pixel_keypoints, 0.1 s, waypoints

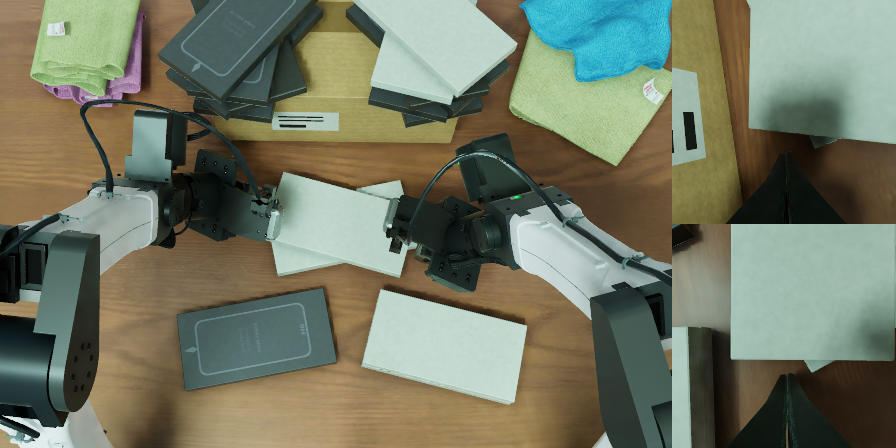R 112 41 918, -42 20 89, 28 -90 33, 0. L -106 -43 944, 57 -8 82, -23 94 25, 0. Camera 904, 0 -35 -94

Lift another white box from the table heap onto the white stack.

R640520500584555500587533500 L360461502422467502427445502
